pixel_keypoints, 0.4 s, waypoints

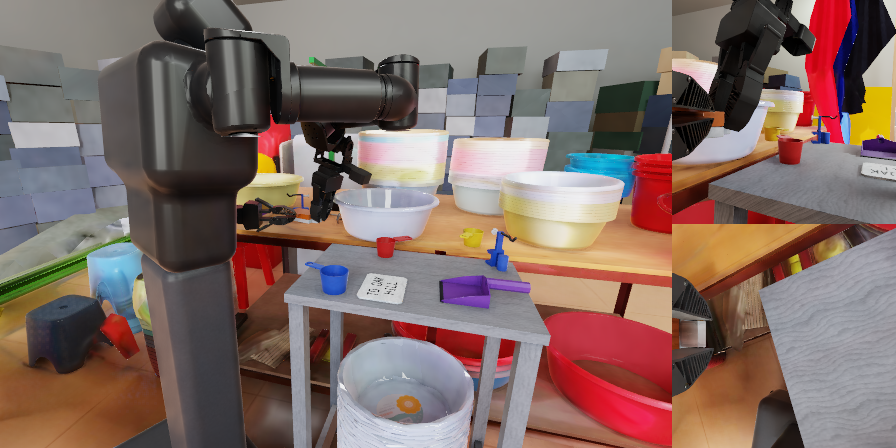R -51 -21 1015, -22 89 41, -57 23 -79, 24. L -133 -26 1008, 100 1 0, -1 96 26, 5. Camera 360, 0 -96 -28

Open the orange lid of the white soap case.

R492435500486490491482491509 L419466497458480498458472504
